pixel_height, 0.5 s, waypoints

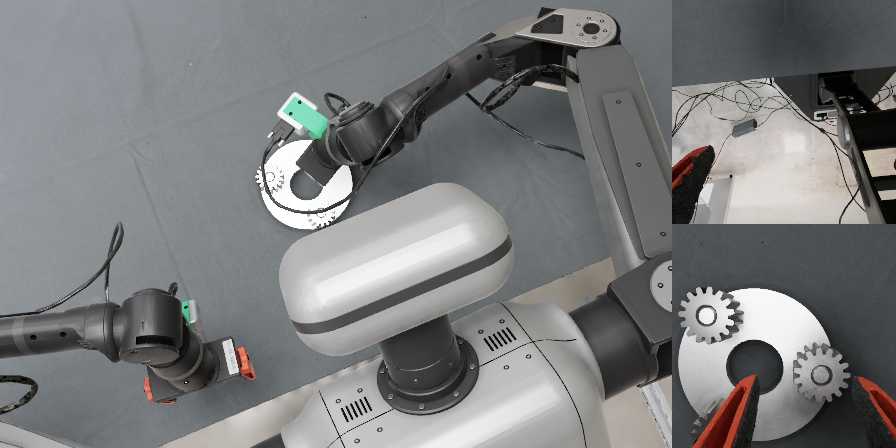R -20 1237 332, -27 94 20, 60 1 80, 52. L -159 1150 -2, 15 96 -25, 95 -7 30, 97. Camera 1316, 0 98 18, 100 0 0

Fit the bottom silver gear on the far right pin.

R314156106500500500500 L211388166
